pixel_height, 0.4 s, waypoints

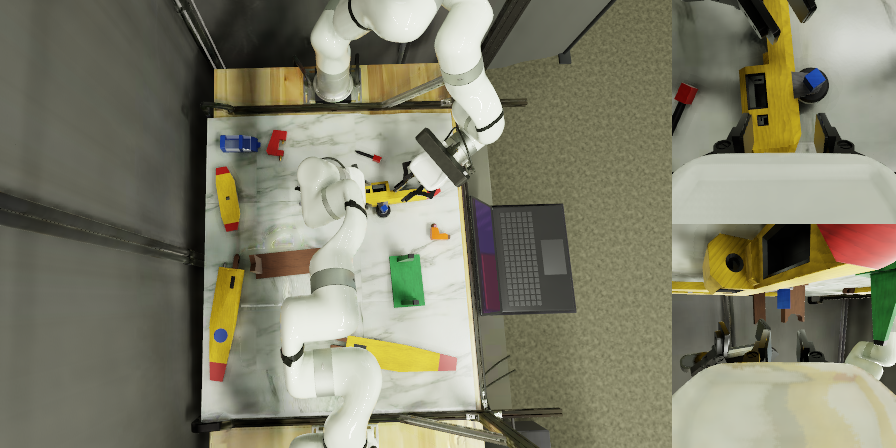R 186 1183 294, -77 26 -59, 61 0 -79, 27. L 87 1188 291, 47 88 4, 4 3 -100, 55. Camera 1284, 0 98 17, 100 0 0

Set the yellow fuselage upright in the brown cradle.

R401194101500500500501 L358193068498489497501
